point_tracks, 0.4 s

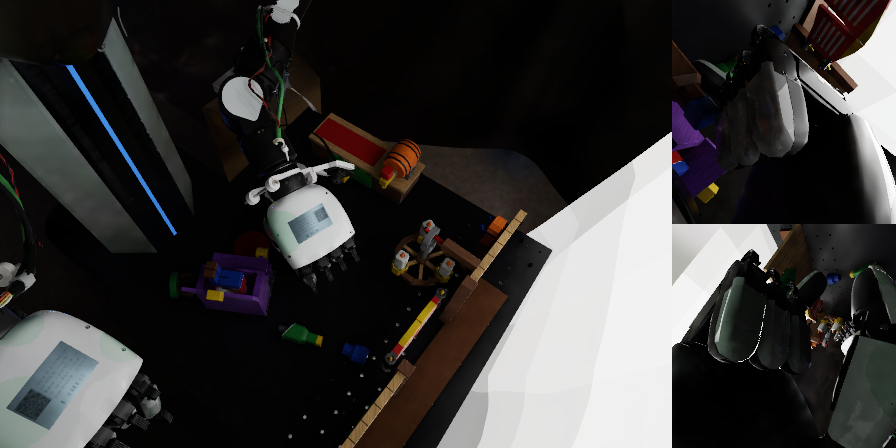R -199 157 426, 24 13 96, -82 -50 28, 22, tips 38 96 69, 40 49 74, 24 75 5, 40 72 -8, 55 71 -20. L -52 59 672, -29 63 72, 58 72 -39, 21, tips 18 -96 80, 18 -48 81, 14 -73 18, 31 -74 7, 48 -74 -3. Camera 665, 0 -48 -88
0: (-2.8, 433.8, 0.310)
1: (136.4, 408.1, 0.420)
2: (105.5, 380.8, 0.431)
3: (0.038, 0.096, 0.069)
4: (0.040, 0.049, 0.074)
5: (0.024, 0.075, 0.005)
6: (0.040, 0.072, -0.008)
7: (0.055, 0.071, -0.020)
10: (322.7, 211.0, 0.585)
11: (308.3, 275.0, 0.664)
12: (292.8, 253.8, 0.680)
13: (0.018, -0.096, 0.080)
14: (0.018, -0.048, 0.081)
15: (0.014, -0.073, 0.018)
16: (0.031, -0.074, 0.007)
17: (0.048, -0.074, -0.003)

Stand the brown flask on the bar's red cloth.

0: (-2.7, 433.6, 0.310)
1: (139.1, 410.1, 0.419)
2: (103.3, 378.4, 0.432)
3: (0.038, 0.095, 0.069)
4: (0.039, 0.049, 0.073)
10: (337.1, 156.9, 0.586)
11: (319.0, 223.3, 0.668)
12: (310.1, 214.2, 0.675)
14: (0.018, -0.047, 0.082)
